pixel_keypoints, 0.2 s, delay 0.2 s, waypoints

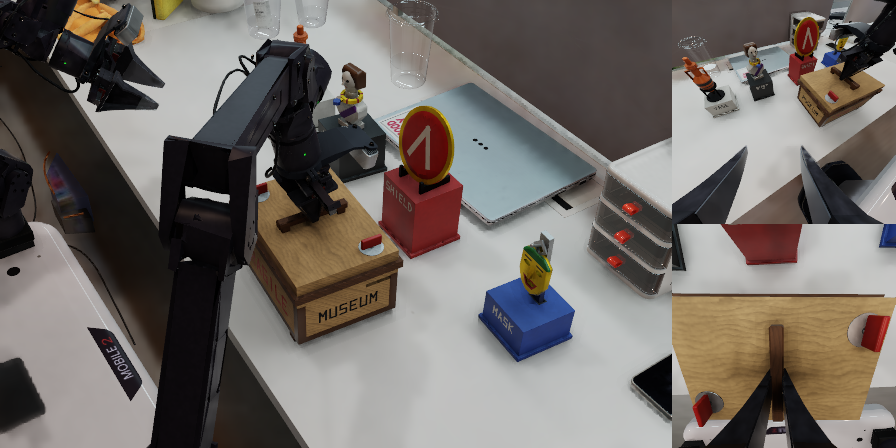R -34 -17 1170, 15 68 72, 46 59 -66, 12. L -271 -194 1268, 85 38 38, 5 66 -75, 59. Camera 890, 0 -75 -66

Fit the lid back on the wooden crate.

R459392504472483500479497507 L238249500313327498320282501
